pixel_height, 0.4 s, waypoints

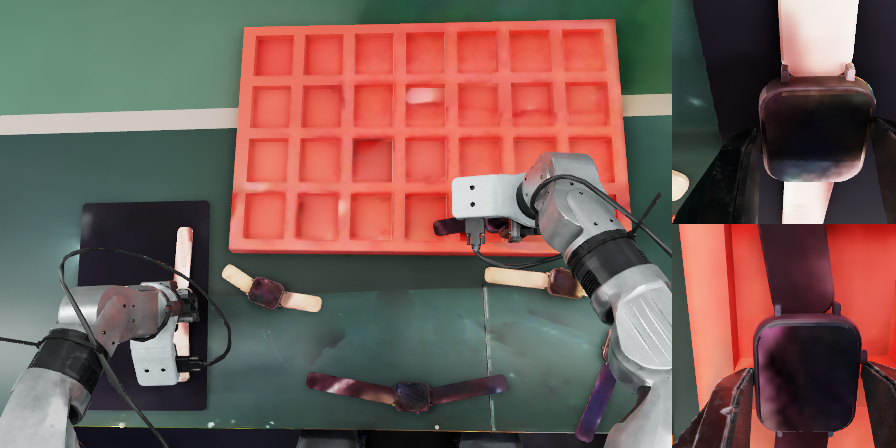R 141 803 199, -18 98 3, 3 -3 100, 35. L -284 821 97, -5 99 16, -100 -5 -3, 35. Camera 845, -9 97 24, 100 9 0

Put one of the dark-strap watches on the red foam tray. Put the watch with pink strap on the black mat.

R503218042500499500515 L177304023499500500515
